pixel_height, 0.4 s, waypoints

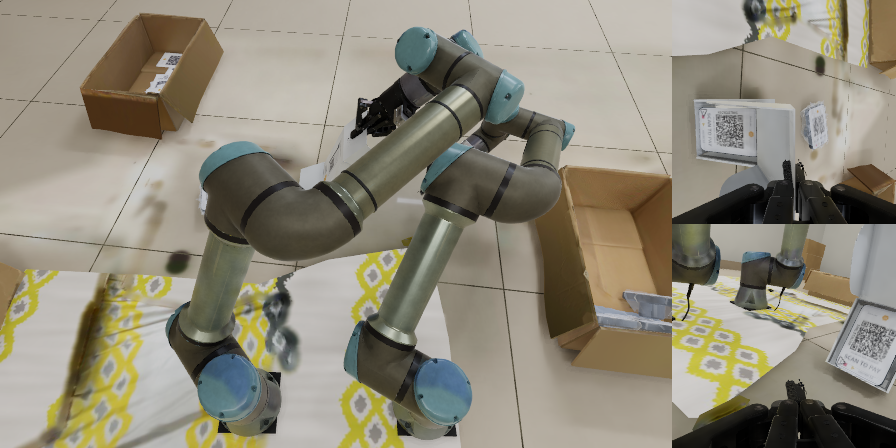R 253 887 686, -78 30 -55, -62 -19 76, 0. L 42 656 684, -67 74 4, -74 -68 4, 2. Camera 1005, -1 84 54, 100 1 0

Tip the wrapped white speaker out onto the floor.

R424191113492503495499 L366137338499501500498
